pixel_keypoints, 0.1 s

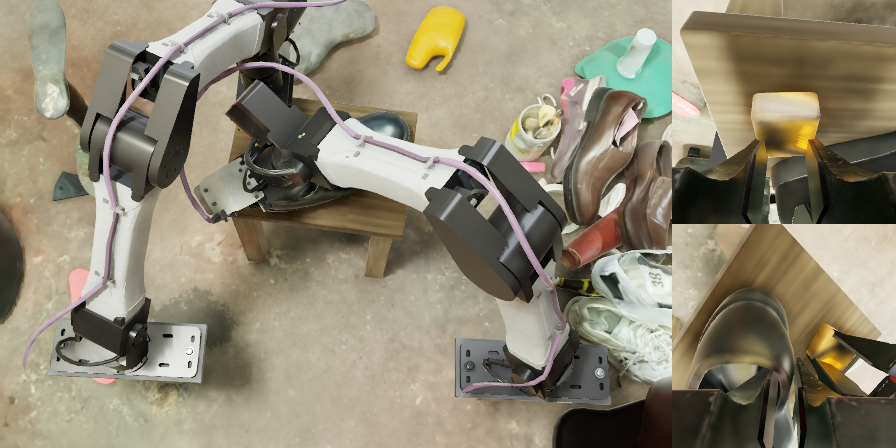R -91 -82 1035, -43 13 89, -51 -85 -12, 13. L -106 -138 1095, 2 36 93, 100 4 -3, 30. Camera 1292, 0 -30 -95

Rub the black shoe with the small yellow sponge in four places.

R472391503451445503431397502 L424301497455357500408357499
